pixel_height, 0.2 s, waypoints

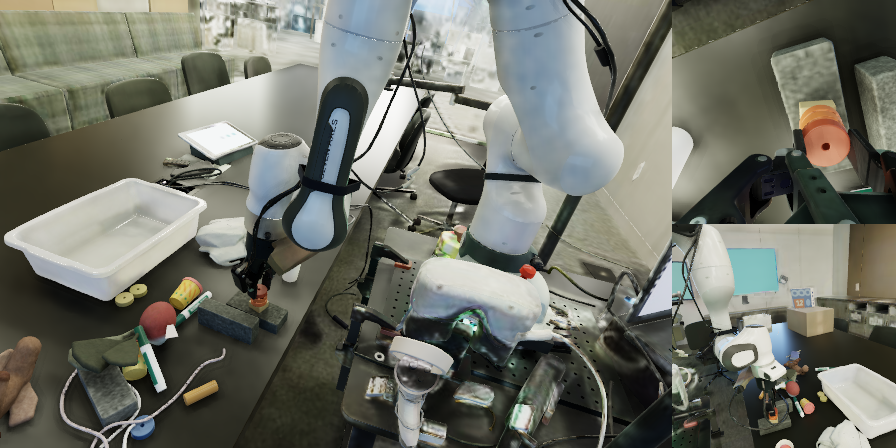R -77 560 617, -8 99 6, -63 0 -78, 34. Camera 644, 8 52 85, 99 -16 0

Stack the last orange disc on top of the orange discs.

R260288085500499500466
